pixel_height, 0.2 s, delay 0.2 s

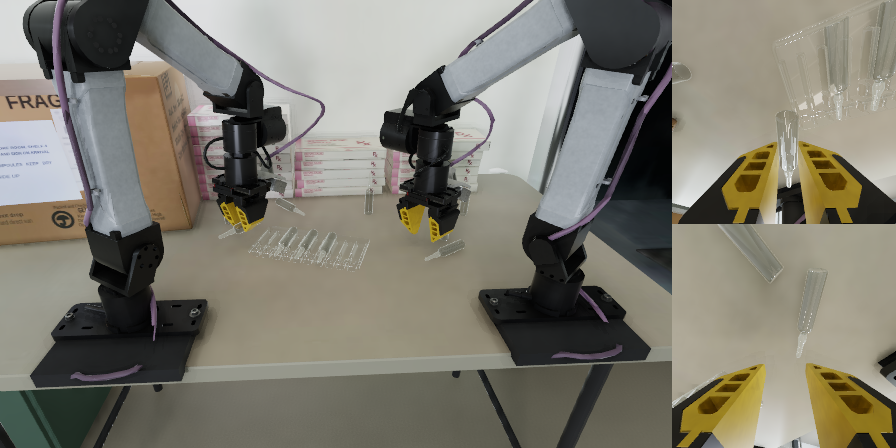R 164 356 634, 0 100 -5, 68 -3 -73, 40. L -174 351 655, -5 100 -8, 85 0 -53, 17. Camera 411, 0 47 88, 100 0 0

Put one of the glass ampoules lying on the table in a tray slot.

R436232056504510500499 L256220059492481504485
